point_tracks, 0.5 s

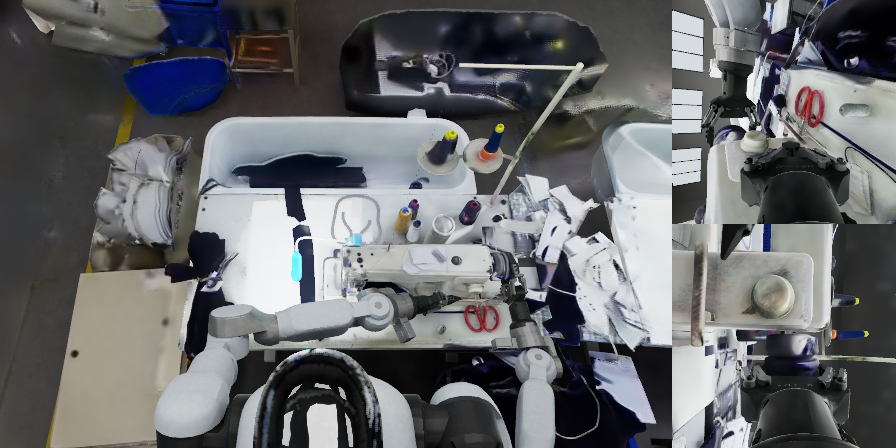R 472 102 1315, -11 -91 41, -2 -41 -91, 76. L 347 213 1343, 86 -3 51, -42 53 74, 0. Camera 1416, -1 -39 -92
0: (516.9, 302.8, 1.266)
1: (500.5, 266.4, 1.359)
2: (511.0, 254.8, 1.271)
10: (425.8, 303.8, 1.282)
11: (456.0, 300.4, 1.350)
12: (460.2, 297.5, 1.336)

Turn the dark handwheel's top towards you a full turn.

0: (512.5, 304.3, 1.301)
1: (500.4, 261.6, 1.360)
2: (511.7, 260.2, 1.269)
10: (425.9, 303.7, 1.282)
11: (456.0, 300.2, 1.350)
12: (460.3, 297.3, 1.335)
